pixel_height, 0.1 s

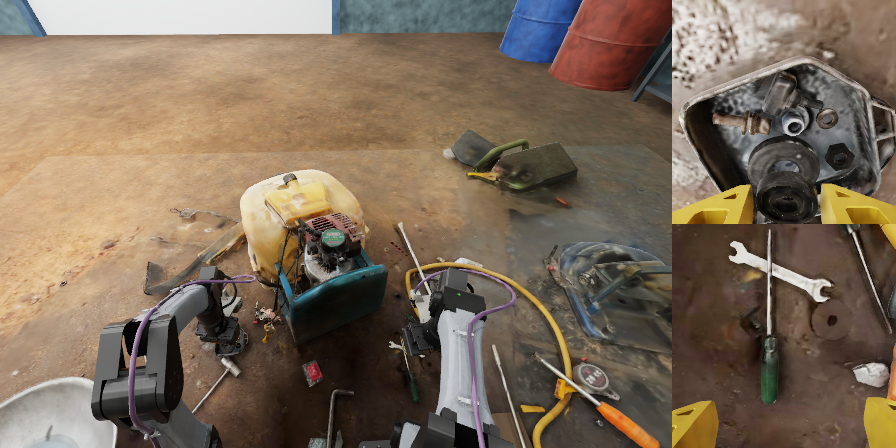R 218 712 294, -2 99 14, 99 0 14, 58. L -299 818 350, 1 100 -1, 99 -1 -12, 26. Camera 1106, 1 72 70, 100 -1 0

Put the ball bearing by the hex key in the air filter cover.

R426345393500500500501 L226341279500500501474
